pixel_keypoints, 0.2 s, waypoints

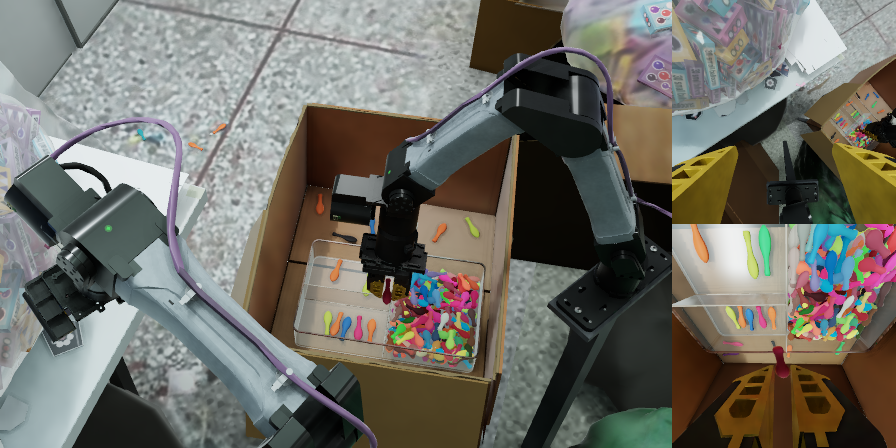R 82 106 1338, -6 76 65, 98 16 -9, 12. L -261 70 936, -28 23 93, 78 -51 36, 93. Camera 1094, 0 -60 -80

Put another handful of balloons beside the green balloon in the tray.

R550484515539567515551568515 L269564500310554500221636500
